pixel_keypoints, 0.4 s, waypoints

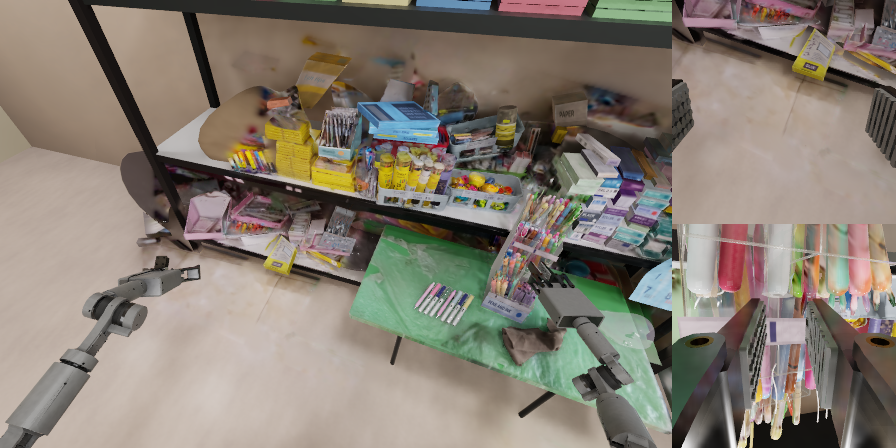R 575 125 910, 4 -52 85, -100 -1 4, 21. L -434 128 908, 1 -7 100, 100 -3 -1, 81. Base. Camera 957, -1 -71 -71

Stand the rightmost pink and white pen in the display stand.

R728609482713564484695563484 L325582500366566500331568500
